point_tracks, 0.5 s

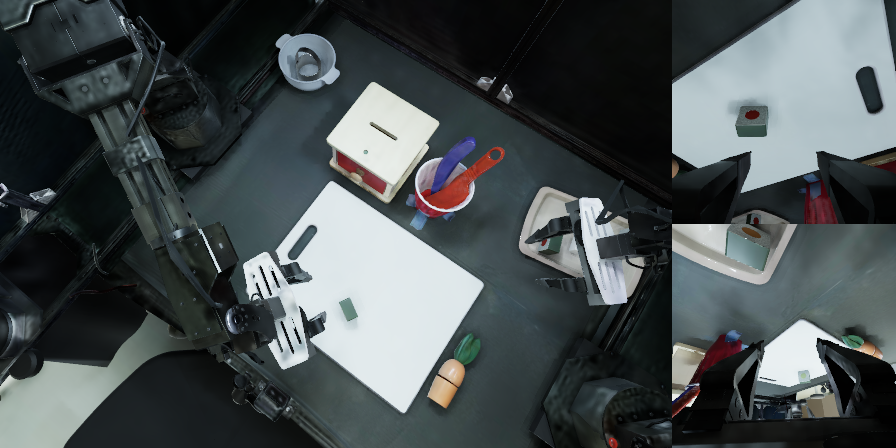R 331 60 600, -34 24 91, 7 97 -23, 58. L -36 116 573, 36 6 93, -41 -89 21, 51. Camera 703, -2 -24 -97
0: (611.2, 246.9, 0.491)
1: (531.9, 237.4, 0.609)
2: (541.5, 284.4, 0.591)
10: (273.2, 309.8, 0.461)
11: (304.3, 276.8, 0.580)
12: (322.0, 318.6, 0.565)

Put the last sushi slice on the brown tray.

0: (557.3, 256.7, 0.493)
1: (486.3, 250.6, 0.609)
2: (502.0, 296.8, 0.590)
10: (272.8, 309.7, 0.461)
11: (304.0, 276.5, 0.580)
12: (321.8, 318.8, 0.565)
